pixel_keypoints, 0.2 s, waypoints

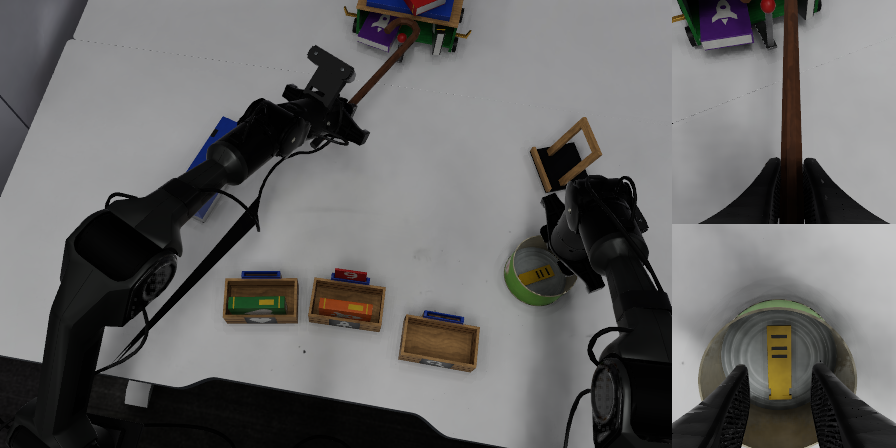R 338 47 902, 16 32 93, 33 87 -36, 30. L 16 -184 960, 44 -28 85, 81 54 -23, 11. Camera 944, 0 -38 -92

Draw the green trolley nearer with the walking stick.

R743510500719527499732568501 L475354528515342526505333523
